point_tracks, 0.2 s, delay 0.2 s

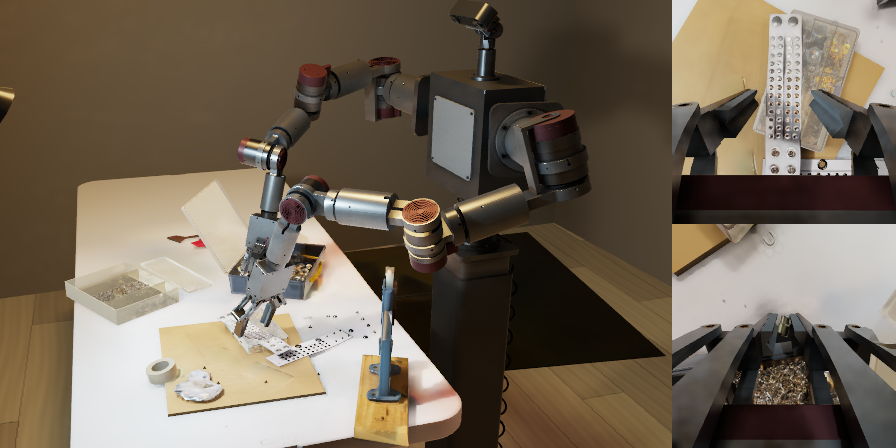R -204 175 1996, -19 96 22, -94 -24 23, 15. L -188 232 1773, -31 75 59, 72 -23 66, 62. Camera 870, 0 -94 -34
0: (263.1, 248.2, 1.970)
1: (261.4, 295.3, 1.992)
2: (248.8, 291.8, 2.000)
10: (265.7, 290.1, 1.703)
11: (266.3, 321.9, 1.801)
12: (237.5, 333.4, 1.746)

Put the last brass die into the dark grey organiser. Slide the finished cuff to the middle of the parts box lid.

0: (263.1, 248.2, 1.970)
1: (258.7, 294.6, 1.994)
2: (251.5, 292.5, 1.998)
10: (266.1, 289.8, 1.706)
11: (261.8, 323.7, 1.793)
12: (243.9, 331.0, 1.760)
